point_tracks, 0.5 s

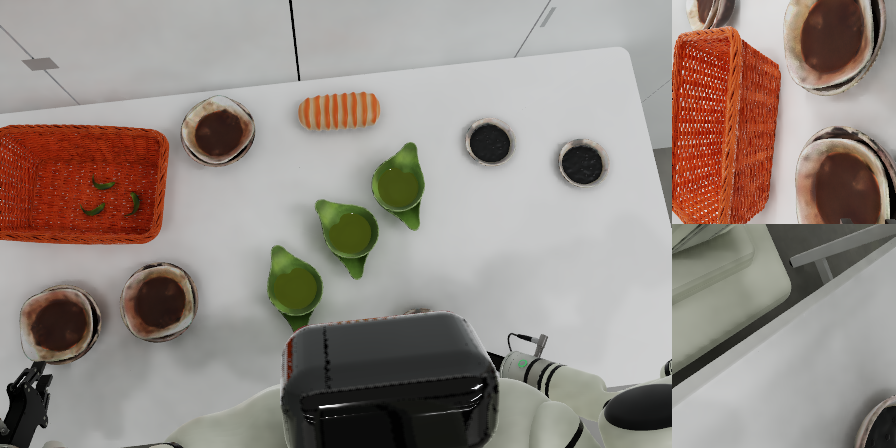R 180 201 991, -56 -7 82, -72 -45 -53, 5. L -432 223 889, -8 -56 82, 8 82 57, 22. Camera 1032, 0 -21 -98
0: (504.7, 367.1, 0.893)
1: (451.2, 350.0, 0.998)
2: (441.7, 344.8, 0.985)
10: (10.6, 447.7, 0.790)
11: (45.4, 386.1, 0.901)
12: (35.2, 366.8, 0.877)

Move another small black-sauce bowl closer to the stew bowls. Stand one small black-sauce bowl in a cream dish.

0: (519.2, 370.6, 0.873)
1: (467.1, 353.0, 0.983)
2: (451.3, 345.5, 0.962)
10: (23.7, 433.5, 0.790)
11: (62.2, 373.5, 0.901)
12: (55.3, 353.7, 0.877)
